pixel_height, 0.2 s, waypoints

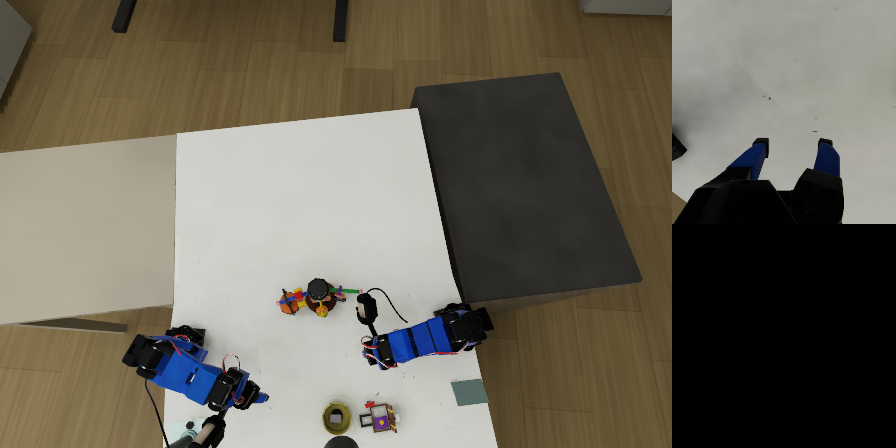R 74 866 -3, -3 100 -1, 95 3 30, 27. L -186 801 -75, 3 100 -2, 86 -4 -51, 45. Camera 894, -1 94 33, 100 1 0

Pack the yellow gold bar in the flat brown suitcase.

R374351021500500500499 L251388093500500500501
